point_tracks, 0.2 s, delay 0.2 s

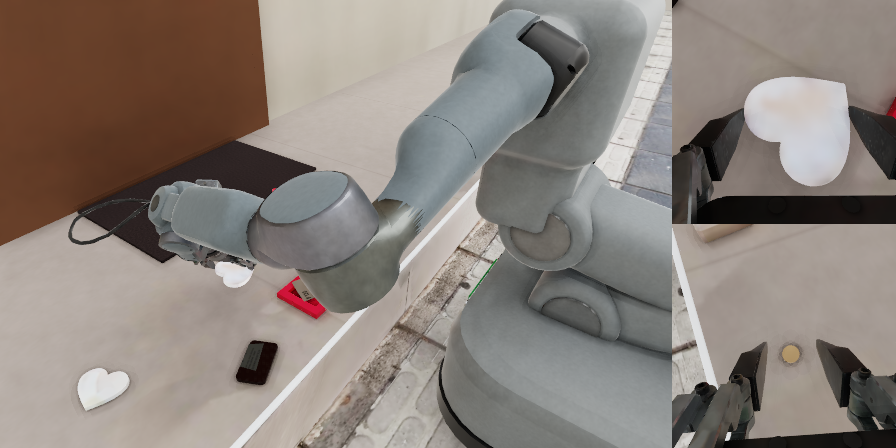R 386 -237 1436, -44 88 20, -59 -45 67, 41. L -219 93 962, 3 38 93, 100 3 -5, 80. Camera 686, 0 -83 -56
0: (476.0, 114.8, 1.411)
1: (464.7, 152.9, 1.415)
2: (449.9, 146.4, 1.456)
10: (217.7, 249.2, 0.851)
11: (256.5, 268.4, 0.959)
12: (210.2, 266.7, 0.964)

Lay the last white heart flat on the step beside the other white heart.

0: (476.1, 114.8, 1.411)
1: (464.8, 153.0, 1.415)
2: (449.9, 146.5, 1.456)
10: (182.9, 298.7, 0.741)
11: (223.3, 312.5, 0.854)
12: (179.1, 314.1, 0.850)
